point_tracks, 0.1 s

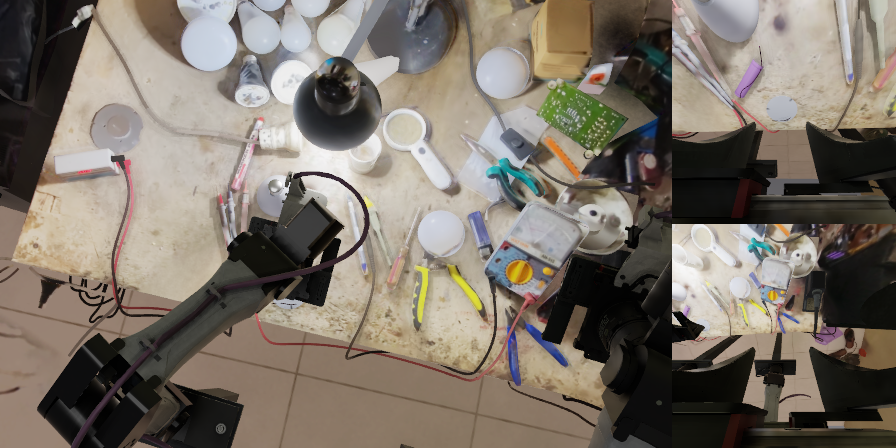R 300 112 834, 13 -26 96, 96 28 -6, 87. L -75 86 1102, 6 -3 100, 97 26 -5, 81. Camera 1154, 0 -21 -98
0: (619.7, 367.6, 0.720)
1: (549.4, 307.8, 0.837)
2: (639.8, 333.9, 0.831)
10: (276.4, 289.0, 0.982)
11: (319.1, 288.5, 1.099)
12: (255.7, 271.2, 1.104)

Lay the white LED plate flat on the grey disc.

10: (276.8, 289.3, 0.989)
11: (319.1, 288.9, 1.107)
12: (256.4, 271.8, 1.111)
